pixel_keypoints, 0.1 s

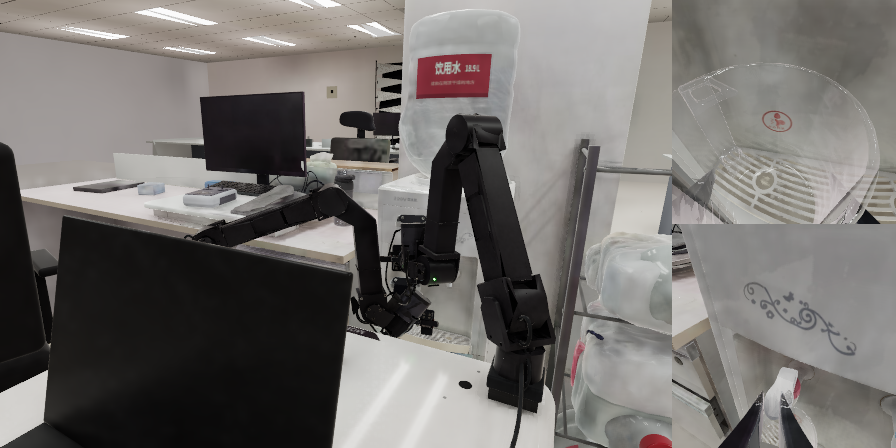R 173 79 985, 7 -3 100, 100 4 -7, 10. L 184 240 1058, 31 11 95, 94 9 -32, 73. Camera 374, 0 -97 -25

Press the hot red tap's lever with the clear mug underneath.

R577567497567561497576561498 L563645500586641502555633498
